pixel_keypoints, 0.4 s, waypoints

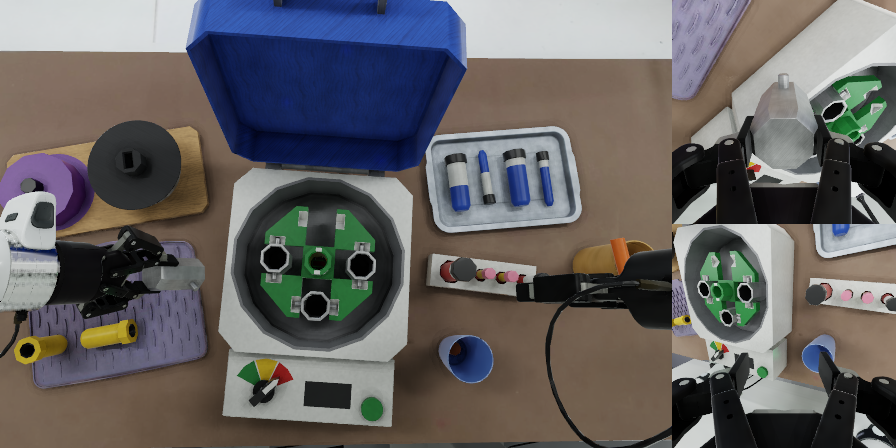R 251 85 525, -45 18 88, 89 12 43, 67. L -257 74 634, 47 11 87, 59 -78 -22, 49. Camera 851, 2 -16 -99

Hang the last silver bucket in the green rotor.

R779618523647599464677647479 L259619431366601381359616390
